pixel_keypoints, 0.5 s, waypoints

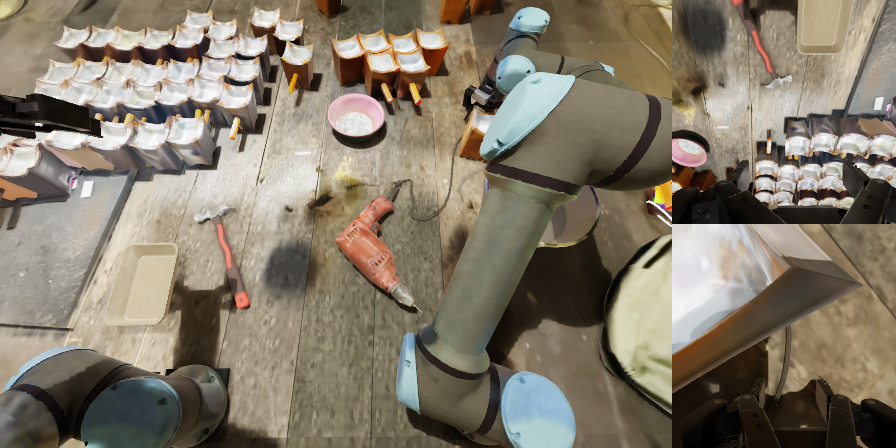R 443 -325 964, 0 42 91, -70 -65 30, 52. L -375 -130 421, 1 -9 100, -100 3 2, 88. Camera 759, 0 -42 -91

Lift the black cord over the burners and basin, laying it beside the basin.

R654305507648360504627340507
